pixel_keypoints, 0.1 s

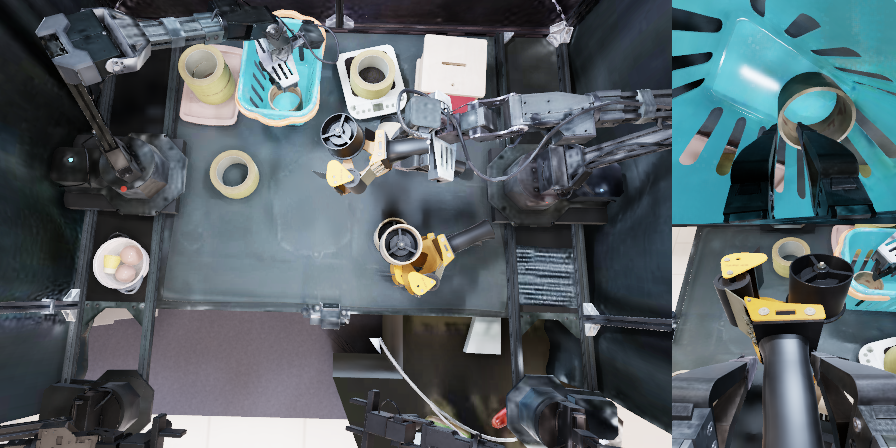R 115 -135 734, -70 11 71, 3 -98 18, 45. L -143 -346 974, 0 19 98, 48 86 -17, 19. Camera 959, 0 -18 -98

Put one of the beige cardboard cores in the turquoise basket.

R620366500561413501561372499 L434239481446296482437275484
